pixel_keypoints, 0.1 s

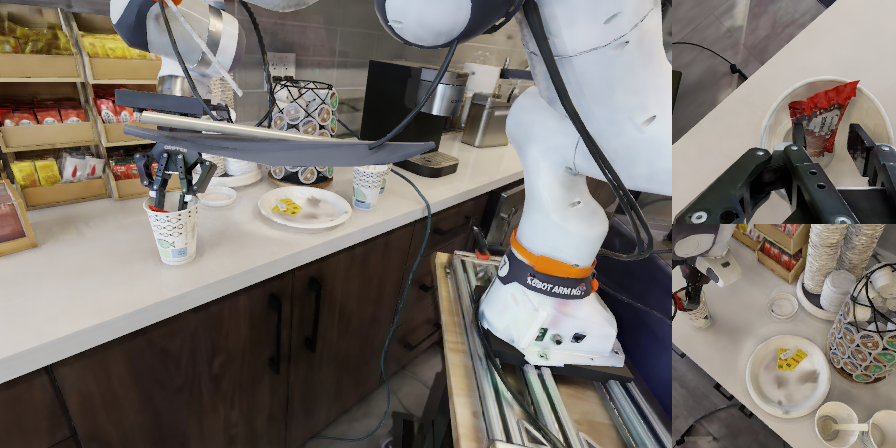R -287 -26 625, -11 99 -1, -99 -11 0, 38. Camera 397, 9 -88 -47

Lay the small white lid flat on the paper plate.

R344369496355474495319468495
